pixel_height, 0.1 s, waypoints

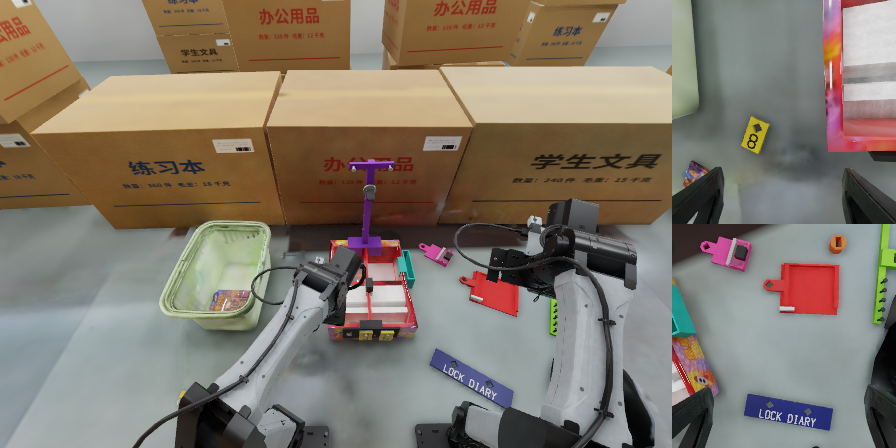R 374 528 327, 16 89 42, 93 0 -37, 96. L -62 649 314, -21 93 30, 97 23 -6, 72. Camera 822, -2 73 68, 100 2 0

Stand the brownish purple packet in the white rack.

R516278293500499501501 L302306184500506496504
